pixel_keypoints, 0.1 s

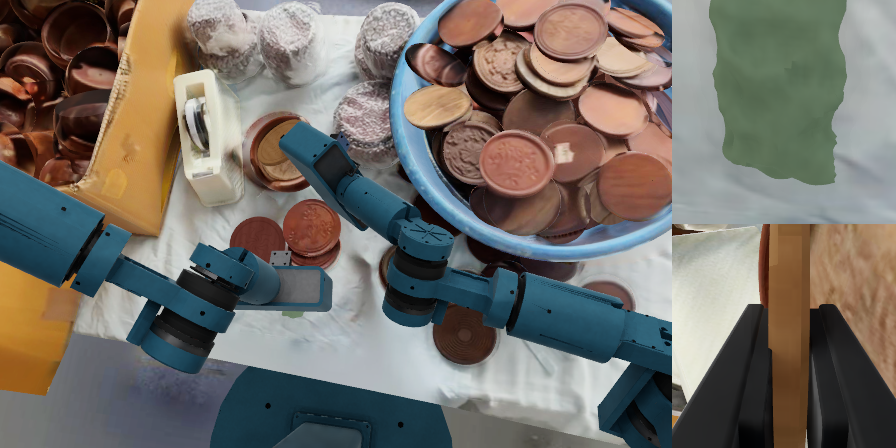R -64 -109 745, -53 -43 73, 48 56 67, 7. L -67 108 737, 12 24 96, 99 0 -12, 62. Camera 768, -12 -24 -96

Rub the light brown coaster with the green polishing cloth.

R499434504452383506460396500 L430592459478609466424607466
